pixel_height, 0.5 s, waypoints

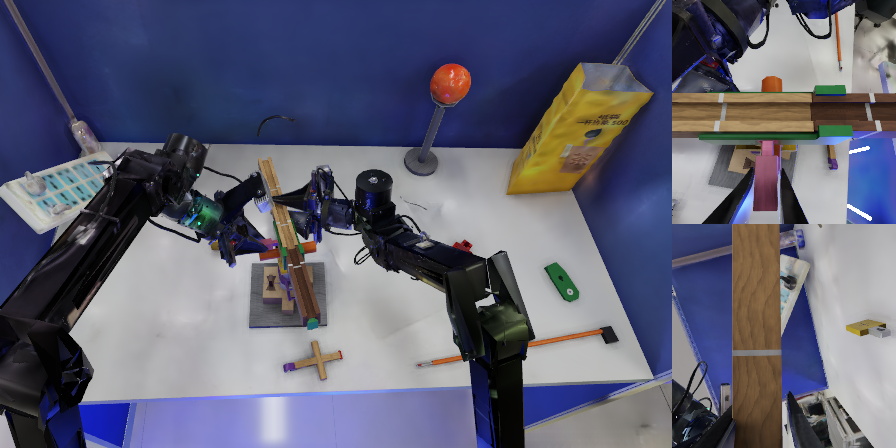R -51 688 482, -98 11 18, 6 97 -25, 26. L -70 661 383, 72 70 2, 27 -25 -93, 14. Camera 853, 7 84 54, 100 -8 0

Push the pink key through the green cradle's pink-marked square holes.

R277205165500499500490 L270241193502501499486
